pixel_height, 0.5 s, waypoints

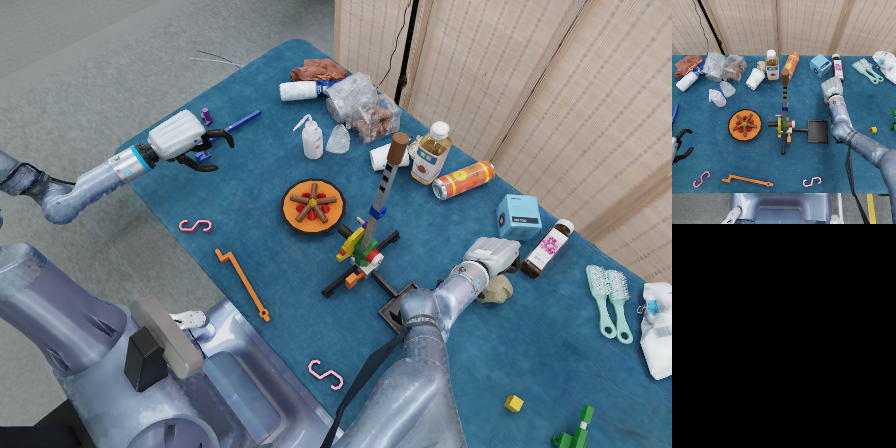R 321 777 279, 20 97 -12, 47 2 88, 88, tips -13 80 136, -21 152 144, -24 79 88, -41 80 80, -57 82 66. L -250 680 520, 66 76 -2, 63 -54 56, 53, tips 2 92 128, 19 135 151, 19 78 80, 37 82 73, 54 83 64. Camera 850, 0 89 46, 100 0 0

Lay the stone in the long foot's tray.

R488281055500498496508t500501500i500499500r500500500 L222157170500500500508t500500500i500500500
